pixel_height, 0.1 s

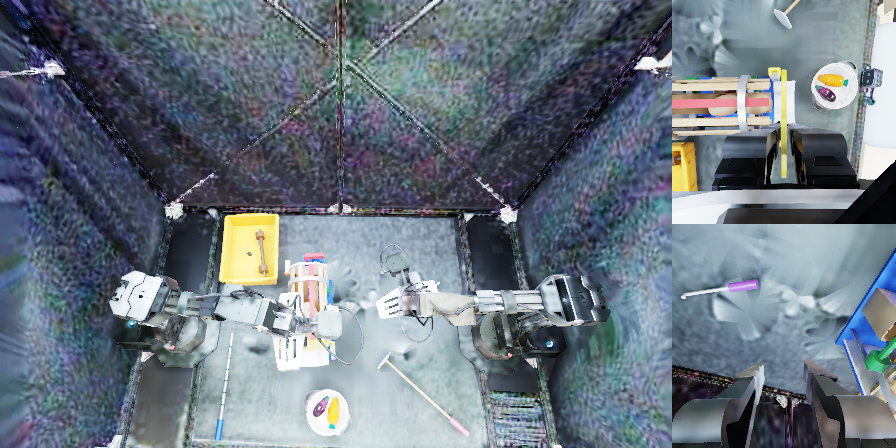R 153 995 276, -10 94 33, -94 1 -33, 30. L -82 887 154, 24 97 -3, 4 -4 -100, 5. Camera 1236, -1 89 45, 100 1 0

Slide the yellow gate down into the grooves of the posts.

R398299240500500500501 L304343350503499498495
